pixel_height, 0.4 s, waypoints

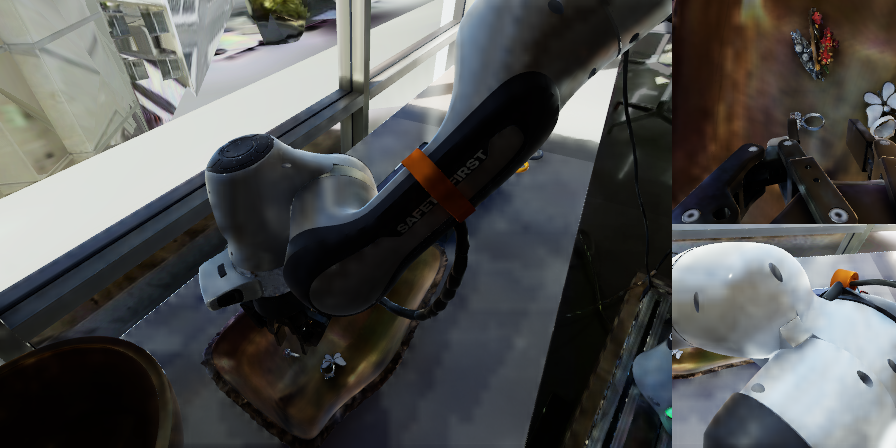R -89 515 309, 3 100 0, 93 -3 -37, 41. Camera 574, -3 66 75, 100 4 0

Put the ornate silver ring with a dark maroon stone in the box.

R292353024500501503499
